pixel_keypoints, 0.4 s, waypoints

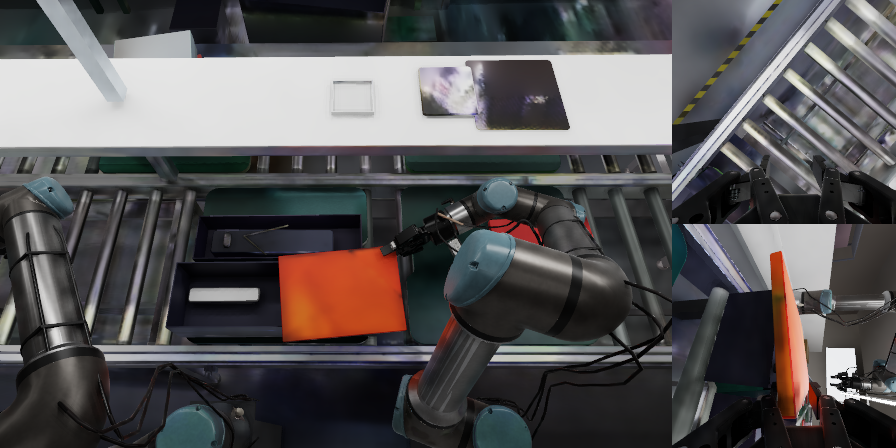R 127 73 1081, -89 44 8, -25 -35 -90, 39. L -661 82 965, 2 45 89, -64 -68 36, 54. Camera 1153, -2 -45 -89

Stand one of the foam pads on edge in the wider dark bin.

R595511499552544483551541515
